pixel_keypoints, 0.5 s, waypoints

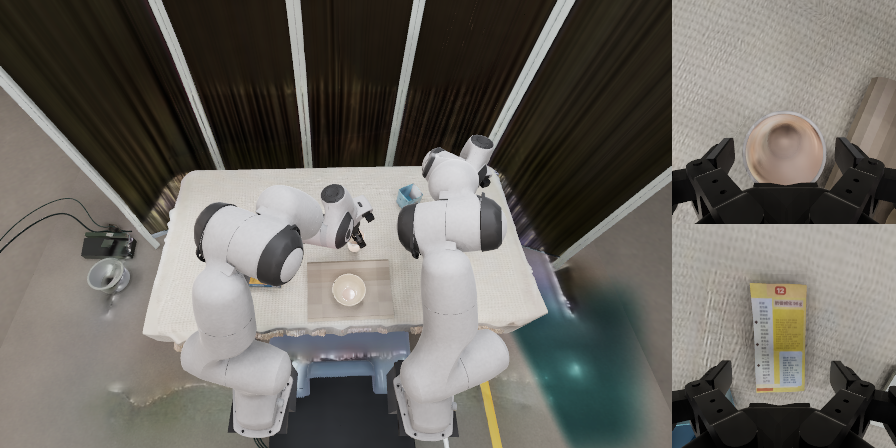R 436 -77 1327, 0 51 86, 32 81 -49, 85. L 73 40 1275, 25 39 89, 45 76 -46, 85. Camera 1206, 0 -51 -86

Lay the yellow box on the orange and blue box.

R617461559602471553615502556 L493487438510529441494491447
